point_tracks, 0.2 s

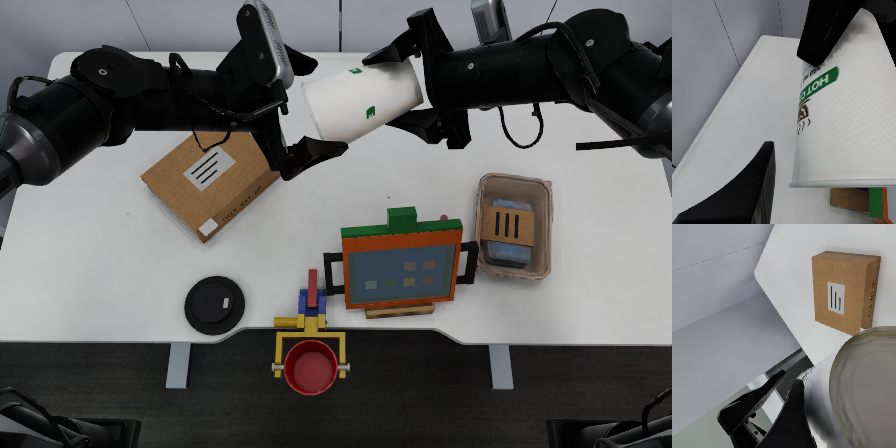R 59 -150 584, -70 -8 71, 38 80 46, 66. L -16 -129 572, 80 -9 59, 31 91 -28, 98. Camera 857, -1 -39 -92
0: (485.5, 76.7, 0.499)
1: (375.3, 52.9, 0.564)
2: (401.0, 124.1, 0.604)
10: (218.3, 101.2, 0.501)
11: (337.8, 153.4, 0.555)
12: (305.0, 62.1, 0.589)

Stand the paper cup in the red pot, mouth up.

0: (485.5, 76.7, 0.499)
1: (375.5, 53.5, 0.564)
2: (400.8, 123.6, 0.603)
10: (232.8, 98.0, 0.509)
11: (350.0, 149.5, 0.562)
12: (316.3, 58.6, 0.596)
